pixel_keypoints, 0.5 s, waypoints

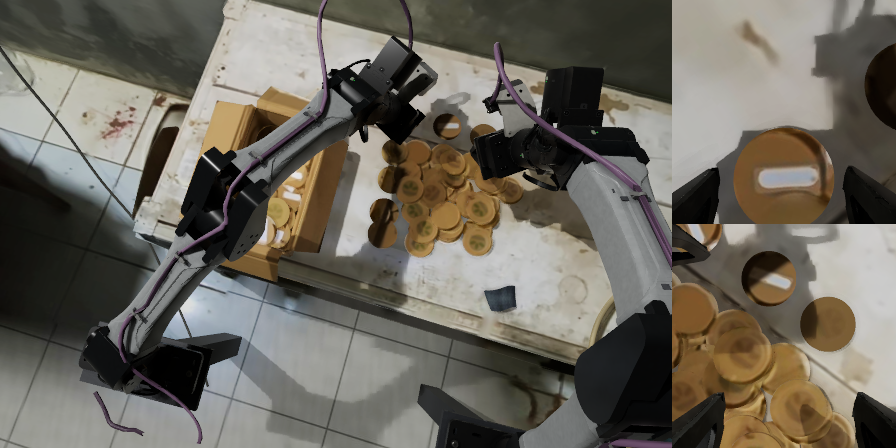R 267 -131 725, -15 -20 97, 94 -33 7, 65. L 124 -215 835, 43 -12 89, 66 72 -22, 65. Camera 787, -1 -21 -98

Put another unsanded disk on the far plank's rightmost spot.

R700388500635396500679373500 L531283337573323361539279361
